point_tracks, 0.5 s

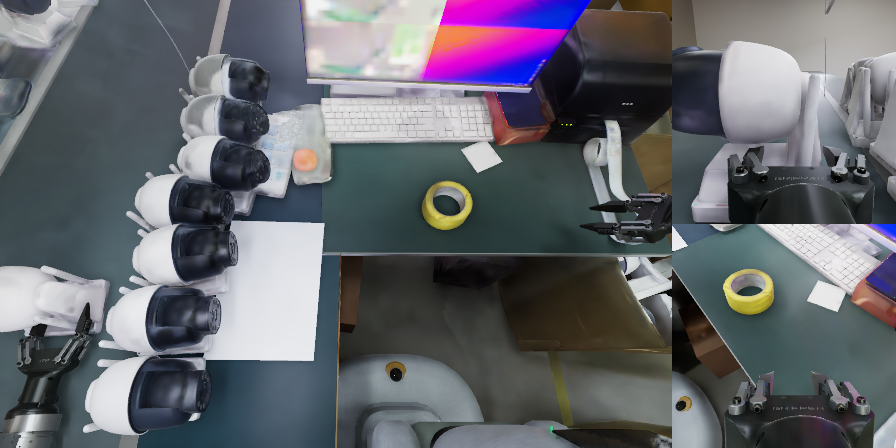R 502 -14 678, -47 -4 88, 62 -73 29, 46. L -526 164 673, -7 -87 50, 100 -6 3, 72. Camera 749, 0 -38 -93
0: (671.7, 218.4, 0.571)
1: (584.0, 229.1, 0.668)
2: (597.4, 205.1, 0.687)
10: (46.0, 374.0, 0.614)
11: (91.5, 306.0, 0.674)
12: (43.4, 309.3, 0.672)

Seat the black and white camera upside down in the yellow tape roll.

0: (671.7, 218.4, 0.571)
1: (583.9, 229.3, 0.668)
2: (597.4, 205.0, 0.687)
10: (46.8, 373.6, 0.614)
11: (78.1, 306.8, 0.674)
12: (59.2, 307.9, 0.673)
